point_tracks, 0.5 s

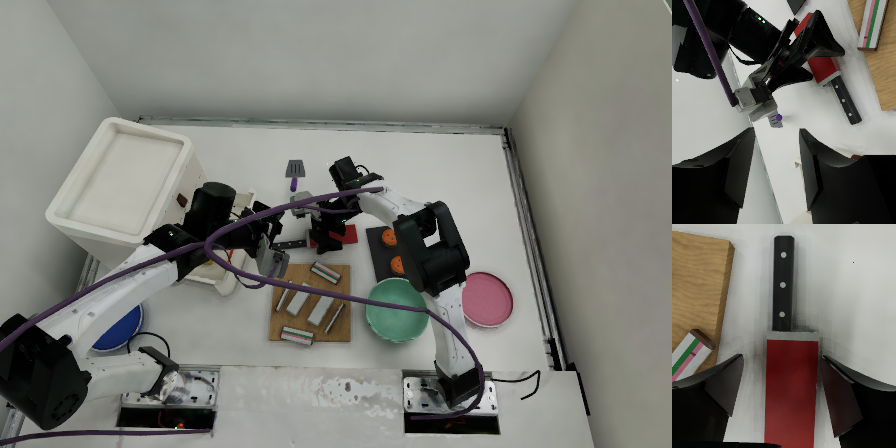R -48 33 1037, -70 45 55, -16 -85 50, 73. L -125 -2 859, 73 -2 68, -32 87 37, 42. Camera 963, 2 -47 -88
0: (351.2, 215.1, 0.971)
1: (320.1, 252.4, 1.014)
2: (315.3, 221.4, 1.060)
10: (226.3, 224.3, 0.777)
11: (273.9, 235.4, 0.870)
12: (281.5, 210.2, 0.847)

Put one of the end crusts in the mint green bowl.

0: (356.5, 205.0, 0.945)
1: (323.7, 242.9, 0.989)
2: (319.0, 210.9, 1.034)
10: (226.4, 224.3, 0.777)
11: (273.9, 235.5, 0.870)
12: (281.5, 210.2, 0.847)
